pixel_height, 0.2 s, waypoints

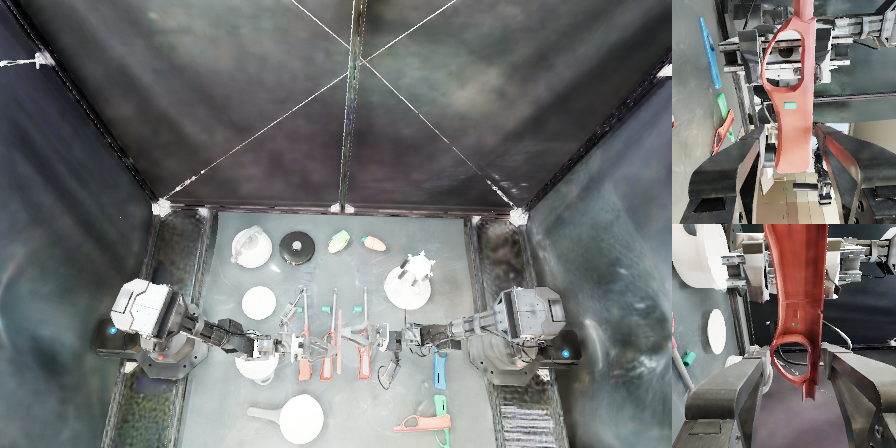R 50 1093 205, -100 0 1, 0 -100 -1, 38. L 29 1094 161, 100 3 -2, 3 -100 -2, 38. Camera 1264, 3 91 42, 100 -3 0

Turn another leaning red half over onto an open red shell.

R343334171500500500494 L337350175499499498499
